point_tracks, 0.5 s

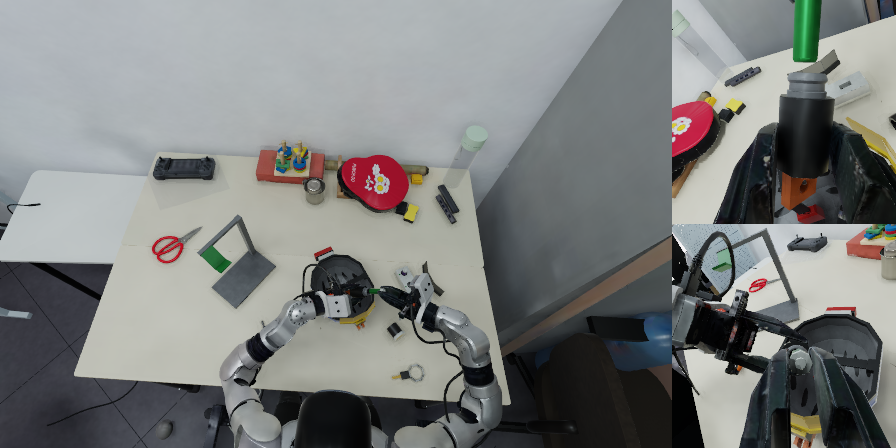R 114 162 850, -83 -34 44, 56 -47 69, 13. L 56 174 905, 88 -18 44, 19 98 1, 28. Camera 1061, 2 -49 -87
0: (430.9, 313.9, 0.797)
1: (380.3, 295.6, 0.839)
2: (386.7, 287.4, 0.862)
10: (315.5, 305.1, 0.852)
11: (359.6, 301.1, 0.906)
12: (356.0, 282.8, 0.905)

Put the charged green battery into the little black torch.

0: (428.0, 314.4, 0.802)
1: (379.0, 294.8, 0.848)
2: (382.9, 289.8, 0.862)
10: (315.4, 305.1, 0.852)
11: (359.0, 298.4, 0.906)
12: (356.5, 285.4, 0.905)
